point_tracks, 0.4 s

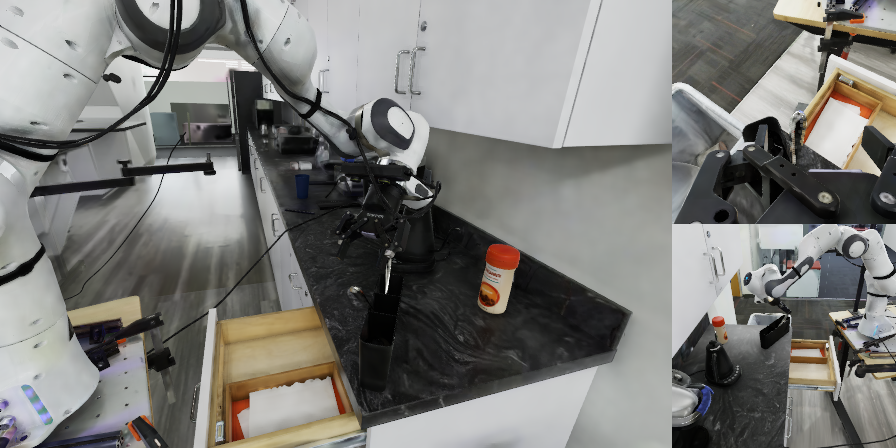R 43 78 629, -38 87 -29, -79 -14 60, 88. Camera 522, 2 -93 -37
0: (379.7, 210.6, 0.664)
1: (382.6, 270.7, 0.596)
2: (336.3, 258.6, 0.661)

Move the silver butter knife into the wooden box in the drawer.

0: (385.2, 213.3, 0.679)
1: (389.1, 270.7, 0.605)
2: (342.3, 260.0, 0.670)
